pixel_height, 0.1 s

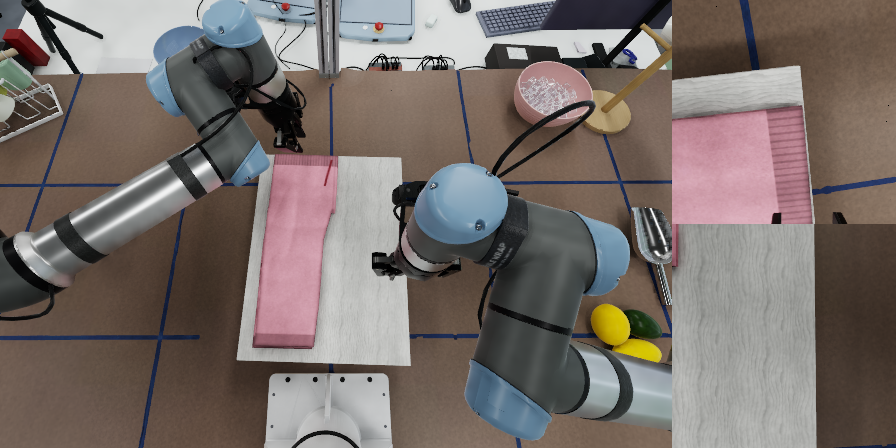R 127 587 115, 3 100 -3, 100 -3 -3, 52. L -90 642 439, 22 98 0, 14 -3 99, 38. Camera 797, 0 94 34, 100 0 0

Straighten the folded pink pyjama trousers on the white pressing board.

R443269219504500504500 L305149118496485503499
